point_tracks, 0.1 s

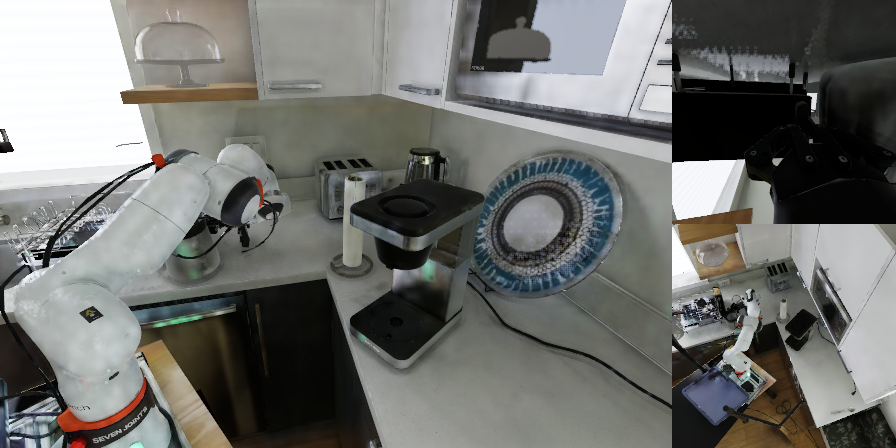R -495 16 1115, -93 28 -24, 35 43 -84, 20. Camera 601, -2 -90 -44
0: (226.1, 218.8, 1.144)
1: (190.5, 226.0, 1.132)
2: (190.3, 231.2, 1.098)

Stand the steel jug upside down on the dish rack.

0: (230.8, 204.3, 1.108)
1: (193.7, 212.0, 1.084)
2: (193.6, 214.3, 1.067)
